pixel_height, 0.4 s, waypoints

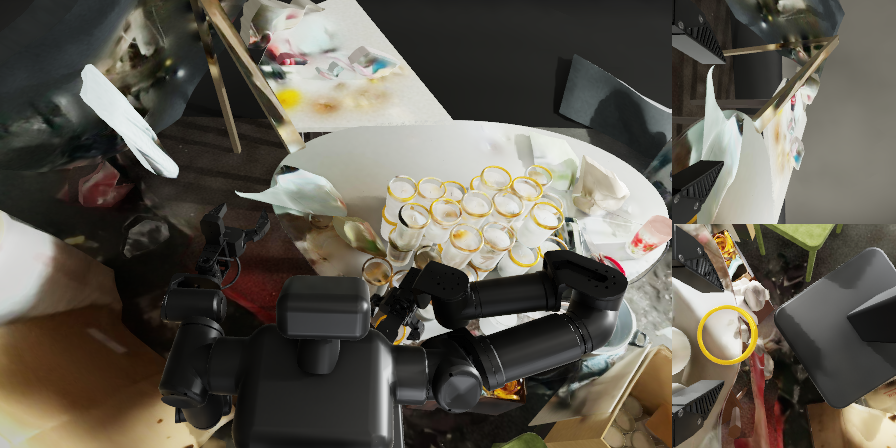R 163 1068 353, 0 100 0, -82 0 57, 101. L -240 943 656, 17 26 95, 98 -1 -17, 108. Camera 1103, 1 85 53, 100 -1 0

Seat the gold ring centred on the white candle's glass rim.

R391330001500500500499
